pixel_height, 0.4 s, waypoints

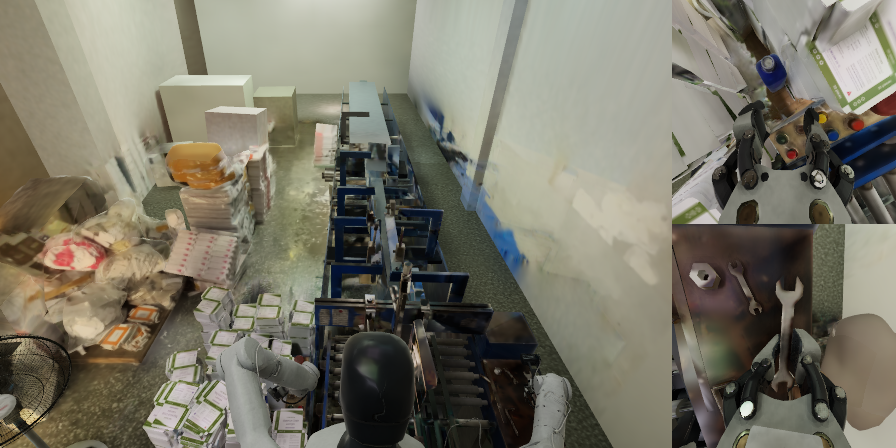R 799 1347 829, 22 81 54, 98 -17 -14, 14. L -234 1342 818, -50 80 35, 55 -2 84, 51. Camera 1634, 0 55 83, 100 0 0

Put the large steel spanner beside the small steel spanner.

R533387270501500499486 L272390278507488506501
